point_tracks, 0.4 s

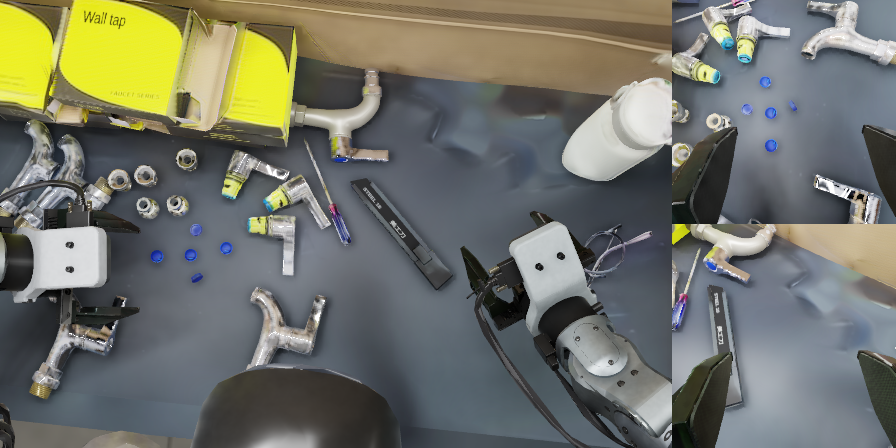R 160 14 849, -36 -63 69, 90 -43 7, 70. L -196 44 840, 71 10 70, 1 99 -15, 70. Camera 943, 0 -15 -99
0: (572.2, 328.4, 0.766)
1: (462.3, 259.4, 0.845)
2: (545.4, 218.7, 0.852)
10: (5.5, 262.0, 0.756)
11: (127.2, 318.5, 0.833)
12: (129.7, 223.8, 0.846)

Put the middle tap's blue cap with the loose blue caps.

0: (572.2, 328.4, 0.766)
1: (462.3, 259.4, 0.845)
2: (545.4, 218.8, 0.852)
10: (5.6, 264.6, 0.758)
11: (126.9, 322.0, 0.834)
12: (129.5, 227.0, 0.849)
